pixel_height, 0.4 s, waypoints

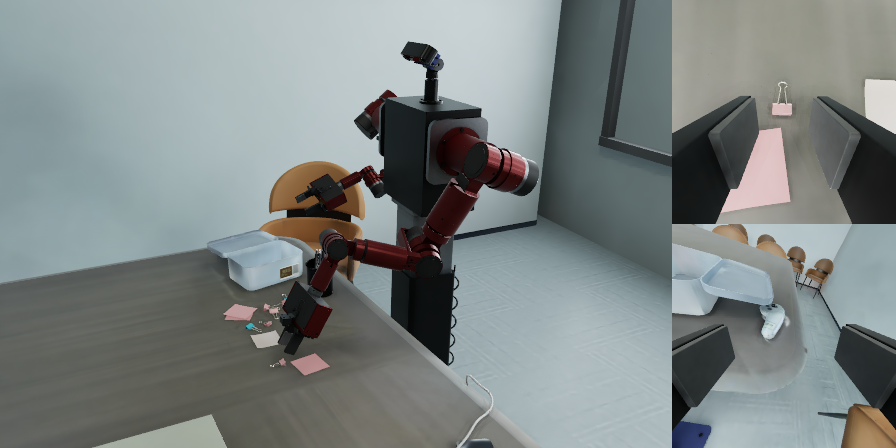R -121 751 2263, -87 38 -31, -43 -27 86, 78. L -122 838 1404, -46 86 -21, -42 0 91, 36. Camera 890, 0 34 94, 100 0 0

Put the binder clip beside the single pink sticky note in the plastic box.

L283356022500503499501
